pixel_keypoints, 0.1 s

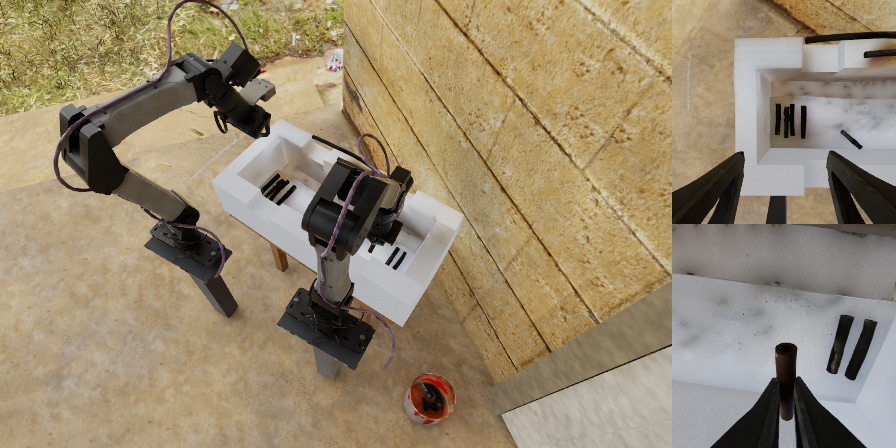R 104 42 1072, -1 45 89, 88 42 -20, 10. L -197 -240 1003, 24 17 95, 82 50 -30, 60. Camera 1401, 0 -52 -85

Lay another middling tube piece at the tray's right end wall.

R550494493545520495552525495 L397323500432365501410346499
